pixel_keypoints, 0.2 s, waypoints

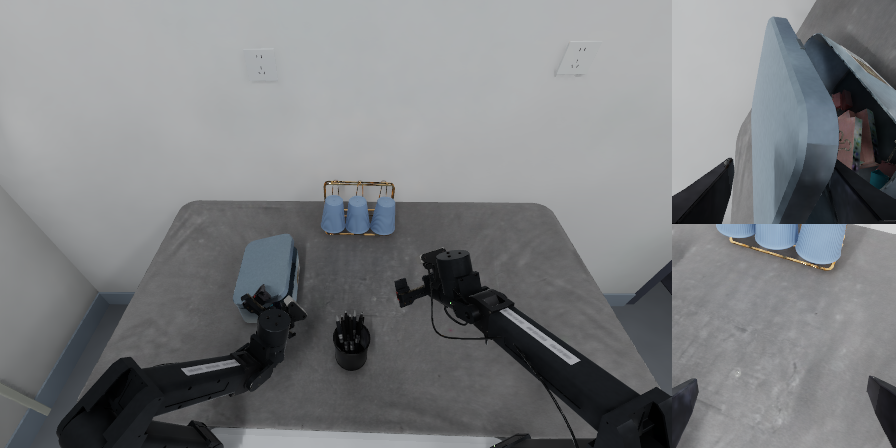R 198 131 815, -26 -7 96, 94 -26 24, 98. L -168 178 841, -18 -49 85, 52 69 51, 53. Camera 854, -2 -71 -71

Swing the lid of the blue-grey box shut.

R609599500558592499603569501 L435681447448642467419602440
